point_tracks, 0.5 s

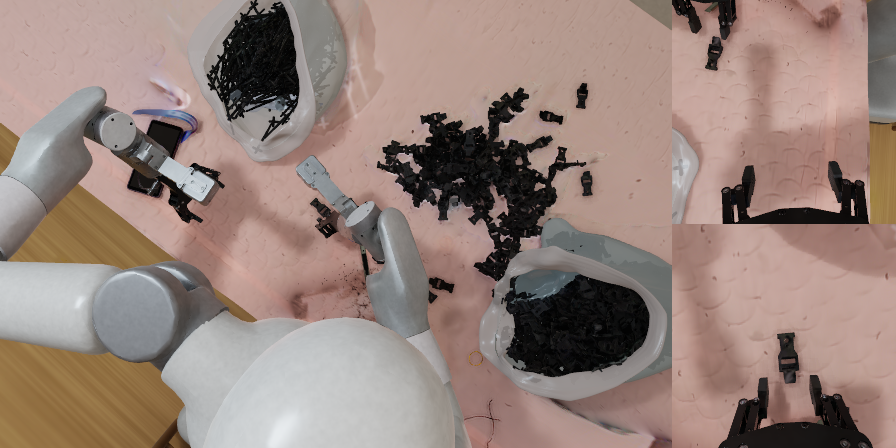R -11 -19 1168, -29 -13 95, 72 -68 13, 39. L -245 -46 1090, 43 41 80, -50 85 -17, 70. Camera 1194, 0 -18 -98
0: (349.5, 222.1, 1.054)
1: (320.2, 224.5, 1.164)
2: (341.2, 204.8, 1.172)
10: (163.2, 168.8, 0.994)
11: (193.2, 219.9, 1.083)
12: (218.6, 179.8, 1.098)

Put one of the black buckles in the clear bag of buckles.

0: (349.2, 221.1, 1.059)
1: (320.5, 223.5, 1.169)
2: (341.1, 204.1, 1.176)
10: (163.2, 168.8, 0.994)
11: (193.1, 220.1, 1.083)
12: (218.7, 179.7, 1.098)
